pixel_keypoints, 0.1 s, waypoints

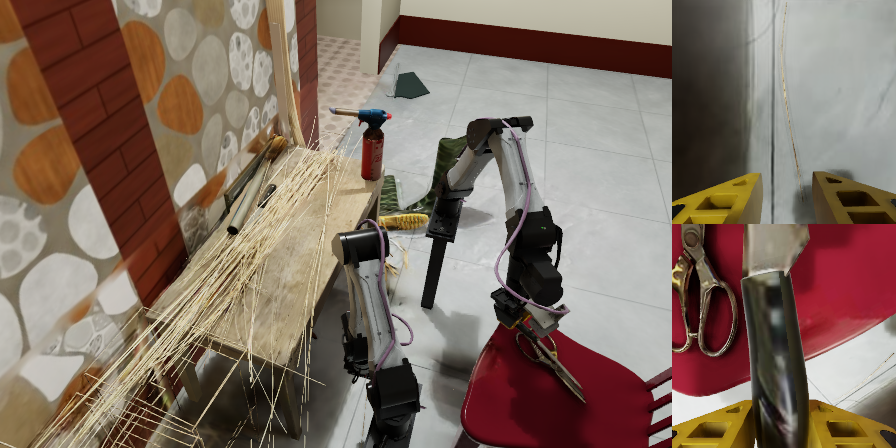R 397 215 1049, 11 82 56, -86 36 -36, 23. L 79 379 1237, 12 46 88, 96 19 -22, 24. Camera 1324, 0 -74 -67

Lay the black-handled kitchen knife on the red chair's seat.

R705632484699686482693692489 L527700501540718500521711501
